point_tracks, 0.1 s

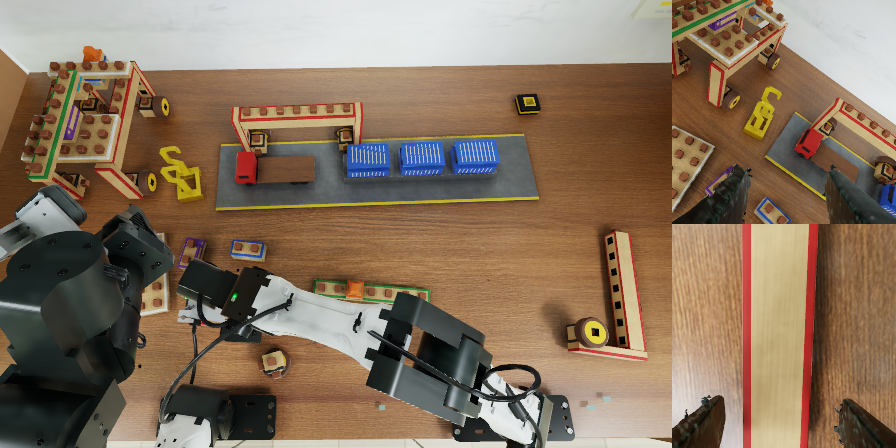R -176 171 749, -28 32 90, 5 -94 35, 54. L -244 0 462, -28 -59 75, 81 -57 -15, 38. Camera 785, -1 -36 -93
0: (246.5, 307.3, 0.640)
1: (238.5, 336.7, 0.736)
2: (244.0, 295.9, 0.762)
10: (107.5, 301.5, 0.371)
11: (140.9, 209.5, 0.457)
12: (104.1, 238.3, 0.466)

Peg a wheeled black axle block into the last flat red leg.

0: (250.5, 309.3, 0.647)
1: (244.2, 338.0, 0.744)
2: (249.6, 298.0, 0.770)
10: (107.6, 301.4, 0.371)
11: (141.2, 209.4, 0.458)
12: (104.3, 238.3, 0.466)
